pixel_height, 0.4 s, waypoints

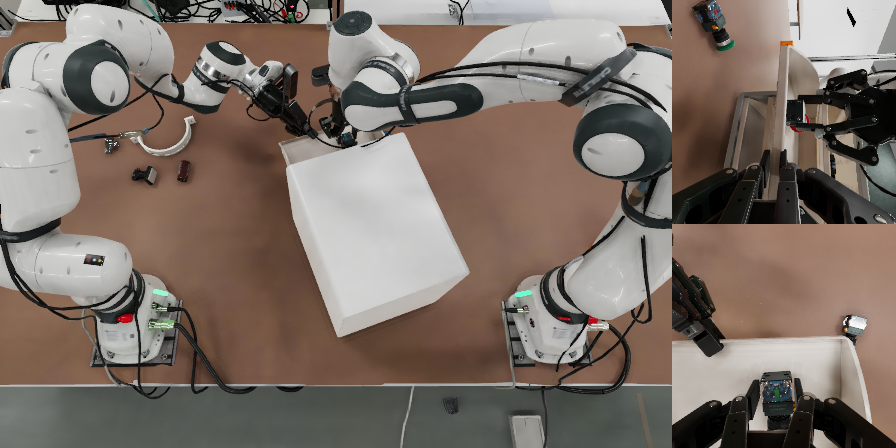R 36 876 595, 0 100 0, 94 0 34, 41. L -54 902 617, 75 17 -64, 13 -99 -11, 15. Camera 1063, 1 93 37, 100 -1 0

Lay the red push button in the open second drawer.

R346134200500500500521 L312136160500500500485
